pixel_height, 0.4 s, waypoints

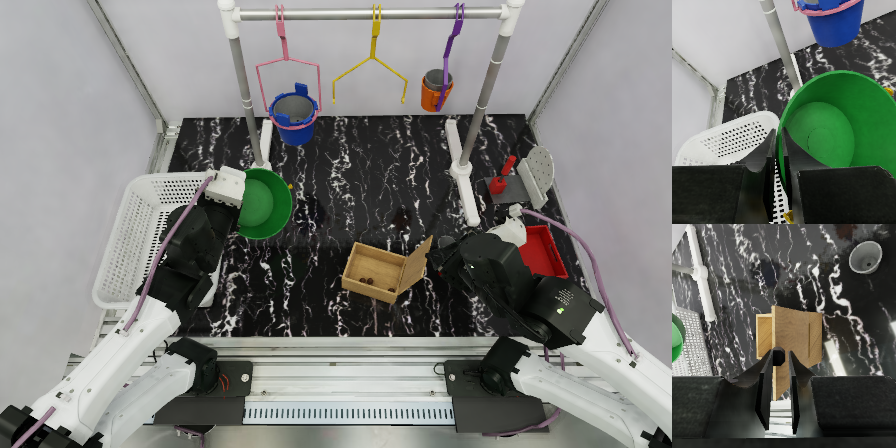R 182 645 312, -17 56 81, 76 60 -26, 14. L -230 600 439, 11 10 99, 93 35 -14, 4. Camera 850, -2 86 51, 100 2 0

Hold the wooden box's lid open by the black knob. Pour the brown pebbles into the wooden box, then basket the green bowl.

R437255205500500500486 L205193240489482480496
